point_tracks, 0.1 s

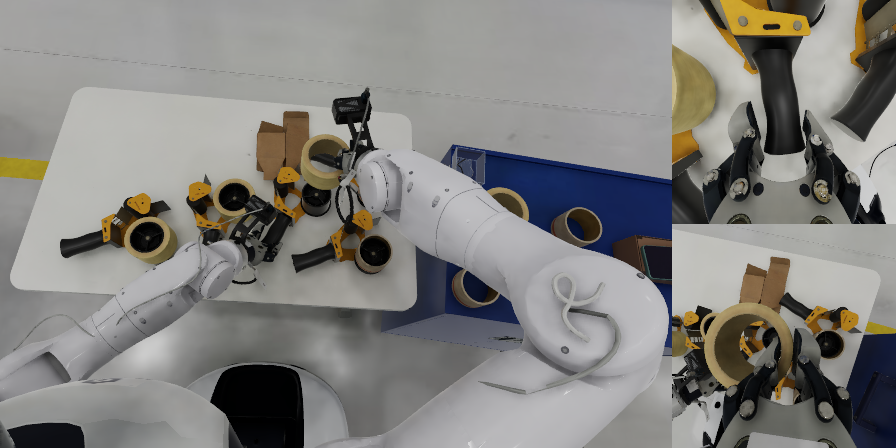R 23 -149 783, -29 -36 89, 95 -18 24, 16. L -163 41 926, 38 -18 91, 82 51 -24, 54. Camera 934, 8 -34 -94
0: (367.3, 166.5, 0.677)
1: (338.7, 155.4, 0.779)
2: (354.7, 153.2, 0.788)
10: (242.2, 252.5, 0.817)
11: (283.0, 248.2, 0.917)
12: (260.1, 232.8, 0.935)

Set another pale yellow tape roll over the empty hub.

0: (362.1, 170.0, 0.704)
1: (337.5, 159.6, 0.808)
2: (346.0, 157.8, 0.813)
10: (242.3, 252.5, 0.817)
11: (276.6, 243.9, 0.922)
12: (266.4, 237.1, 0.930)
